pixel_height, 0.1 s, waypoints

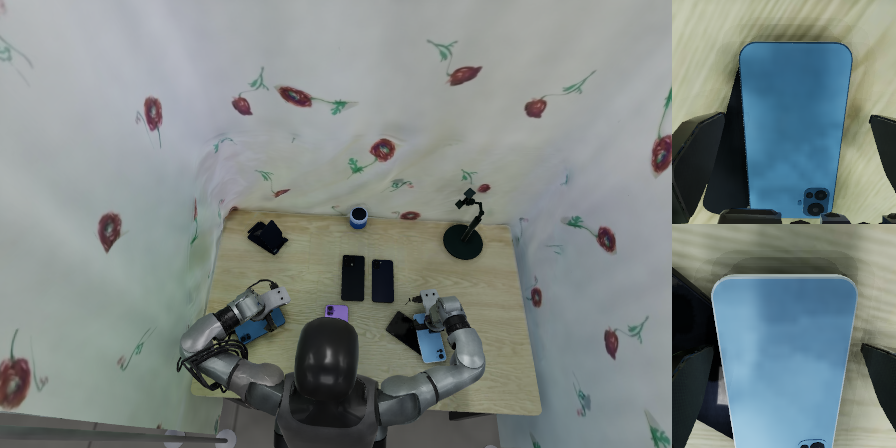R 293 1186 310, 0 100 8, 99 -1 11, 81. L -184 1159 330, 15 99 6, 47 -2 -88, 81. Camera 1206, 1 87 48, 100 -1 0

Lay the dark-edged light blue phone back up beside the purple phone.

R428326020499499500501 L268316045500499500501
